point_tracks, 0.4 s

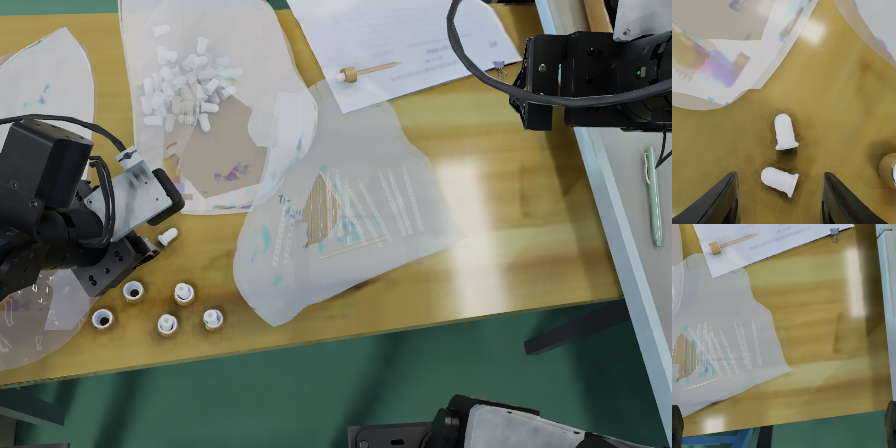R 201 -109 525, -17 -10 98, 99 -1 17, 98. L -219 15 690, 29 1 96, 60 78 -19, 41. Camera 719, 17 -37 -91
0: (674.1, 75.2, 0.407)
1: (508.5, 93.0, 0.515)
2: (637.6, 96.5, 0.535)
10: (61.5, 238.6, 0.575)
11: (153.8, 258.9, 0.684)
12: (124.1, 215.9, 0.696)

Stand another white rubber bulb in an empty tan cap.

0: (674.1, 75.3, 0.407)
1: (508.4, 93.1, 0.515)
2: (637.5, 96.6, 0.535)
10: (64.2, 233.7, 0.573)
11: (159.4, 255.0, 0.680)
12: (130.4, 210.6, 0.693)
